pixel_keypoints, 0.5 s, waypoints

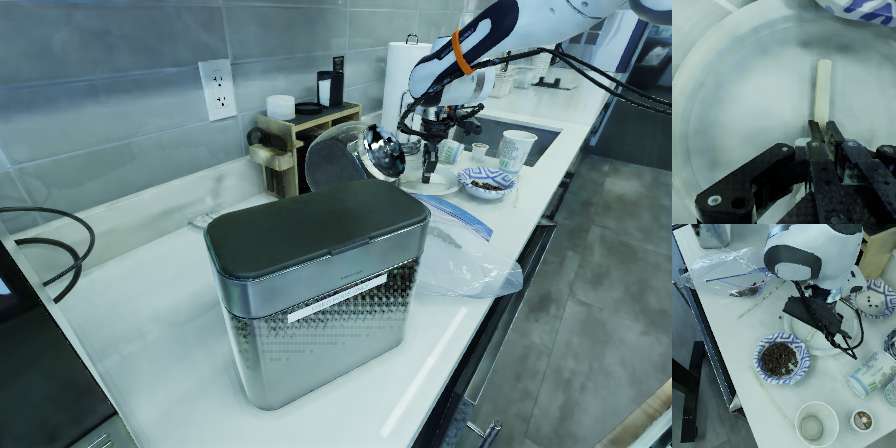R 254 -130 913, -1 83 55, -15 54 -83, 9. Camera 405, 2 -84 -55

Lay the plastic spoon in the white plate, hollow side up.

R598368503590428499591433507
